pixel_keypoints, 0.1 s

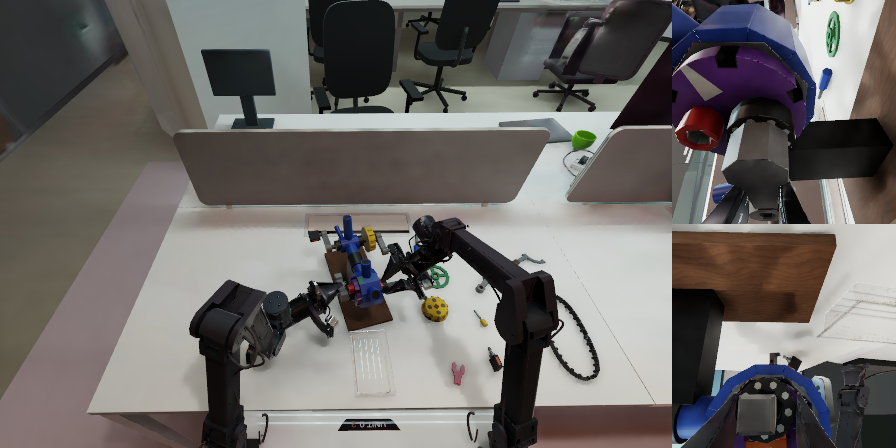R 137 166 878, -69 61 40, 26 72 -64, 35. L 15 169 881, 85 -38 36, -3 65 76, 17. Camera 890, 0 -67 -74

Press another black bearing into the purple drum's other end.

R582555499545588485549597511 L468621495507593485507588499
